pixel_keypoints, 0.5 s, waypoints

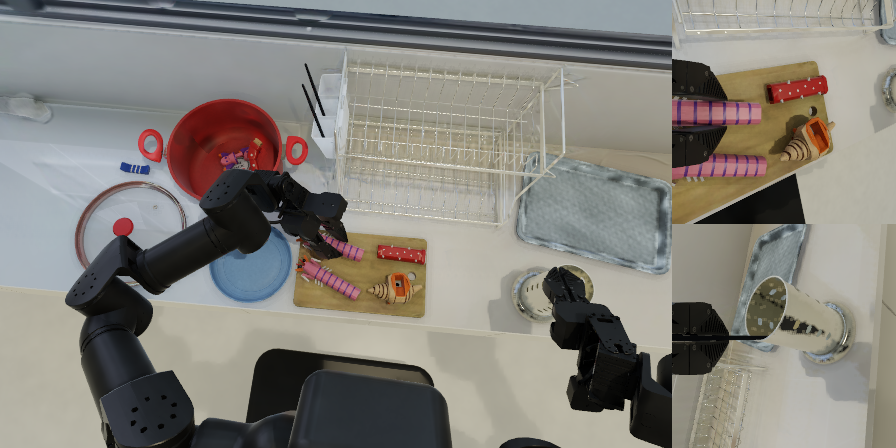R 421 99 818, 21 -43 88, -98 -2 22, 5. L 5 48 976, 48 43 77, -35 89 -28, 29. Camera 1019, 0 -29 -96

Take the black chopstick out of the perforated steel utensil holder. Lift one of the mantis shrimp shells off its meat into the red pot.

R742633476730574479719573478 L474496493501536498504524490
